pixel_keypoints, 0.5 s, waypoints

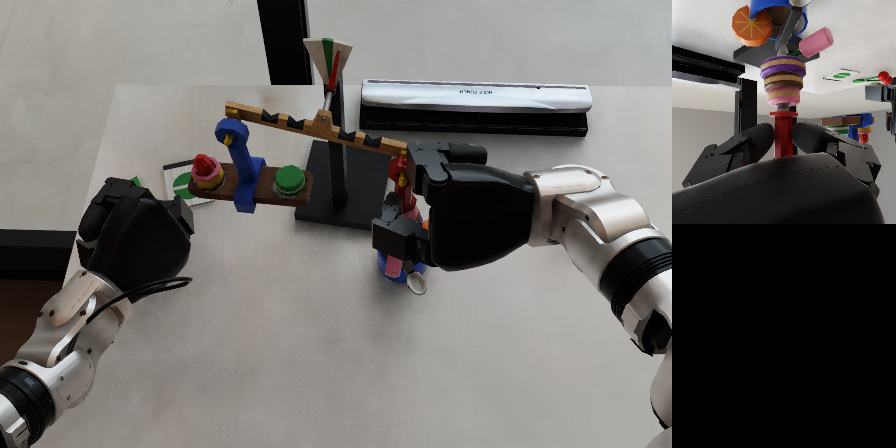R 58 -31 678, -51 -35 79, -80 52 -28, 14, tips -12 67 124, -12 90 121, -48 37 56. L -214 -1 783, -47 -18 87, 81 -49 33, 28, tips 23 67 122, 26 103 127, 51 42 48. Camera 708, -4 -50 -87

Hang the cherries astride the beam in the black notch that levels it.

R656523500575440497557456503t500500500i500500500 L323546538317490535270528532t500500500i500500500m500500500
